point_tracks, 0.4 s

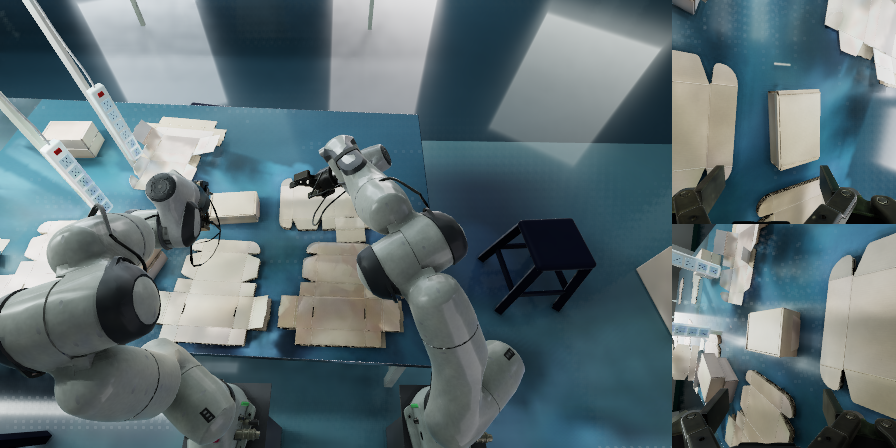R -128 -114 1260, -78 26 58, 63 31 71, 87. L -407 -51 1164, -3 8 100, -6 -100 8, 87. Camera 1170, 1 -56 -83
0: (325.4, 180.1, 1.191)
1: (288.2, 185.4, 1.222)
2: (309.8, 196.9, 1.298)
10: (196.8, 203.3, 1.045)
11: (209.4, 191.9, 1.168)
12: (210.3, 224.8, 1.160)

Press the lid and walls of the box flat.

0: (325.2, 179.7, 1.190)
1: (288.0, 185.0, 1.221)
2: (309.6, 196.5, 1.298)
10: (196.9, 203.1, 1.048)
11: (209.2, 191.8, 1.172)
12: (209.9, 224.7, 1.163)
